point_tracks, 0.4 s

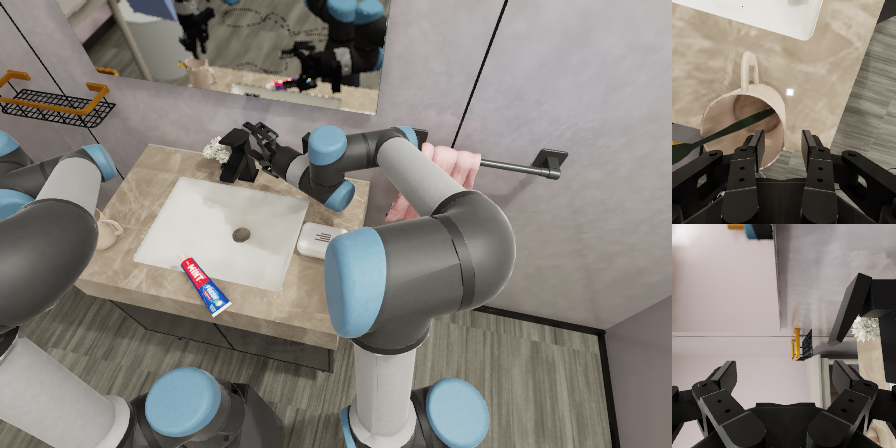R -215 -208 935, -79 -51 33, -1 55 83, 85. L -674 8 974, -1 55 83, 5 83 -55, 34. Camera 945, 1 -55 -83
0: (285.3, 162.2, 0.896)
1: (244.9, 123.6, 0.892)
2: (252.7, 154.9, 0.979)
10: (45.1, 198.5, 0.874)
11: (70.8, 235.8, 0.959)
12: (77.7, 218.3, 0.989)

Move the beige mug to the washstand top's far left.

0: (285.3, 162.3, 0.896)
1: (245.0, 123.7, 0.892)
2: (252.8, 155.0, 0.979)
10: (53.0, 205.7, 0.897)
11: (77.7, 241.1, 0.982)
12: (83.9, 225.0, 1.010)
